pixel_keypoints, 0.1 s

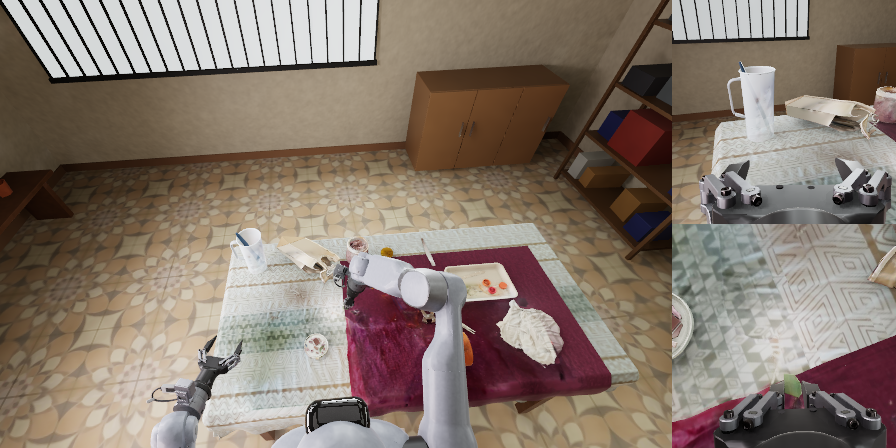R 41 331 1261, -17 63 76, 29 -70 65, 19. L -350 375 1023, 17 -48 86, 99 9 -14, 90. Camera 1193, -2 -68 -73

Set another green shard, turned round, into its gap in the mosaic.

R512605492507632493506622487
